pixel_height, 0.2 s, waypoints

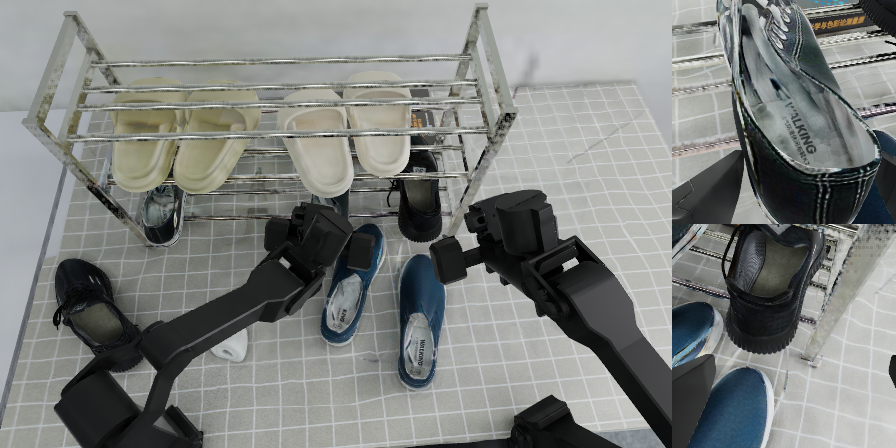R 219 642 324, -16 70 70, 95 -8 30, 86. L -18 737 381, 16 60 78, 98 0 -20, 61. Camera 864, 0 88 47, 100 0 0

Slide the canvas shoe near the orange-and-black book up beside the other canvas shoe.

R473232222500500500500 L327226132500500500459
